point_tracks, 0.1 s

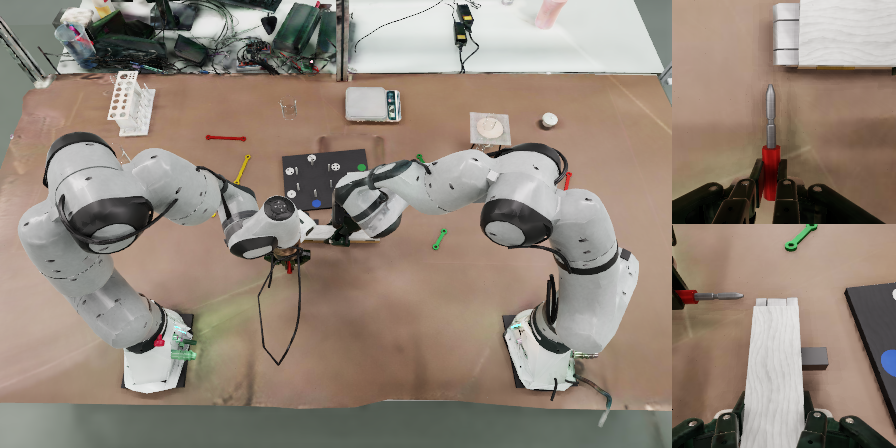R -24 32 1409, -61 37 70, -1 -89 46, 45. L -137 122 1343, 0 46 89, 100 -1 1, 14. Camera 1286, 0 -45 -89
0: (353.0, 220.0, 1.325)
1: (328.3, 243.9, 1.394)
2: (328.3, 225.0, 1.424)
10: (285.9, 248.6, 1.237)
11: (295.6, 265.2, 1.343)
12: (283.9, 265.2, 1.343)

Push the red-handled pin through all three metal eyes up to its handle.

0: (353.0, 220.0, 1.325)
1: (328.3, 238.0, 1.403)
2: (328.3, 230.9, 1.415)
10: (288.7, 247.9, 1.247)
11: (295.8, 264.1, 1.354)
12: (289.0, 264.1, 1.354)
